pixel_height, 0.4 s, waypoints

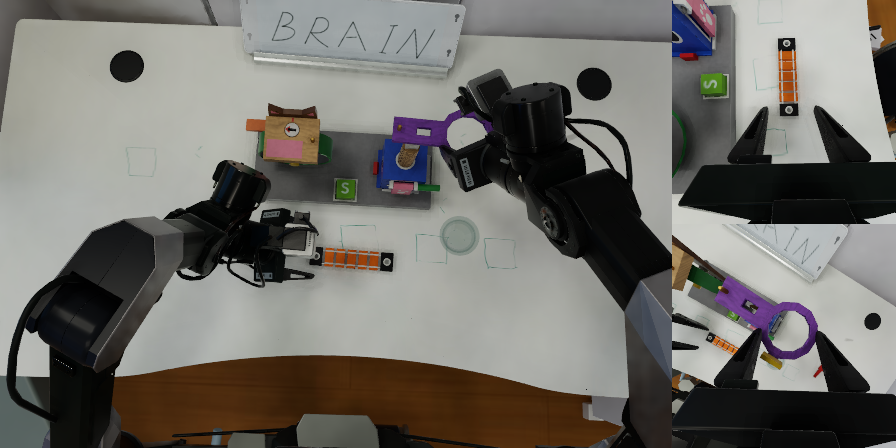R 178 741 239, -23 81 53, 91 -1 40, 74. L -44 910 109, 70 71 -7, -10 -1 -100, 65. Camera 951, 0 99 17, 100 0 0

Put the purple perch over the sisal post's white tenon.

R462141204499493500459 L308254041500500500501
